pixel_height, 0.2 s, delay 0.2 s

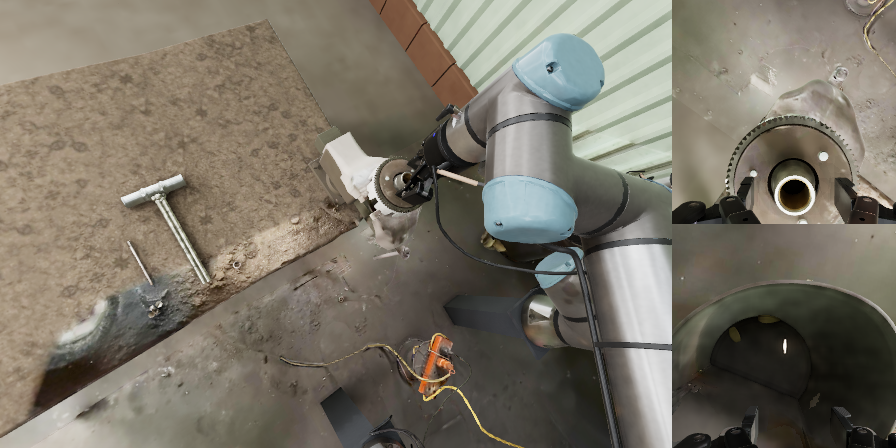R 1137 728 278, 0 100 0, -68 0 74, 60. L 275 490 200, 0 100 0, -39 0 -92, 67. Camera 1128, 25 95 20, 97 -26 0

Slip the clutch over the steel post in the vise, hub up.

R596203401500500500501 L416175669500500500521
